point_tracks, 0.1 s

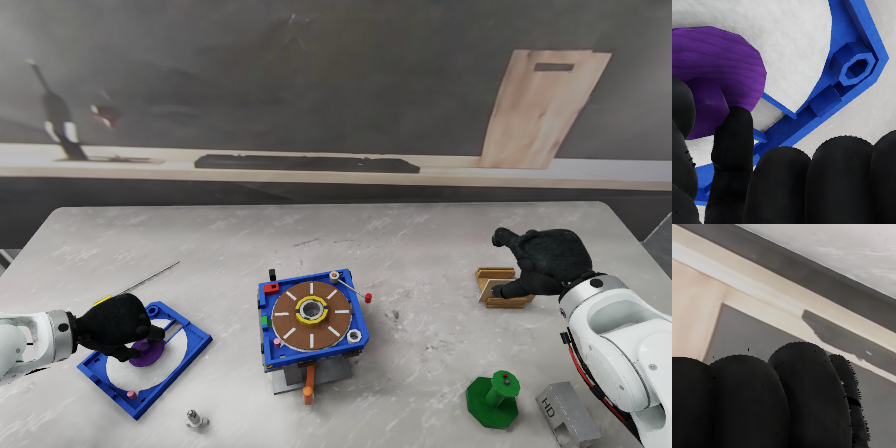R 296 77 621, -37 34 86, -17 89 -43, 67, tips -23 -108 192, -6 -194 204, 2 -129 114, 45 -151 89, 21 -128 75. L -377 244 721, 11 76 64, 53 -59 61, 18, tips -19 146 203, -19 164 190, -16 130 115, -2 131 104, 11 127 98. Camera 711, 1 -72 -70
0: (575.8, 249.4, 0.517)
1: (508.9, 246.0, 0.640)
2: (510.8, 294.2, 0.603)
3: (-0.023, -0.108, 0.192)
4: (-0.006, -0.194, 0.204)
5: (0.002, -0.129, 0.114)
6: (0.045, -0.151, 0.089)
7: (0.021, -0.128, 0.075)
10: (115.6, 310.3, 0.644)
11: (153.6, 339.7, 0.733)
12: (137.1, 355.1, 0.709)
13: (-0.019, 0.146, 0.203)
14: (-0.019, 0.164, 0.190)
15: (-0.016, 0.130, 0.115)
16: (-0.002, 0.131, 0.104)
17: (0.011, 0.127, 0.098)

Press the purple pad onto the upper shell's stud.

0: (575.7, 249.3, 0.517)
1: (508.9, 245.4, 0.640)
2: (510.8, 294.7, 0.602)
3: (-0.022, -0.108, 0.192)
10: (117.0, 312.5, 0.648)
11: (150.7, 345.2, 0.731)
12: (142.2, 353.2, 0.719)
13: (-0.020, 0.146, 0.203)
14: (-0.020, 0.164, 0.190)
17: (0.011, 0.127, 0.097)
